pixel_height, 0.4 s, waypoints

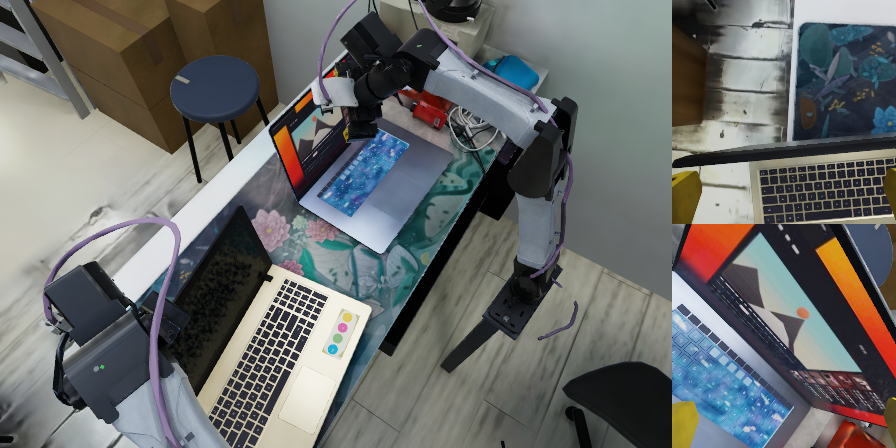R 17 646 644, -45 81 36, -18 -48 86, 94. L -281 612 149, -39 89 22, 49 0 87, 94. Camera 899, 0 87 50, 100 0 0

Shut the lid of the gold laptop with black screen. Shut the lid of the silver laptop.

R318105241516474494500 L130336278498492499500
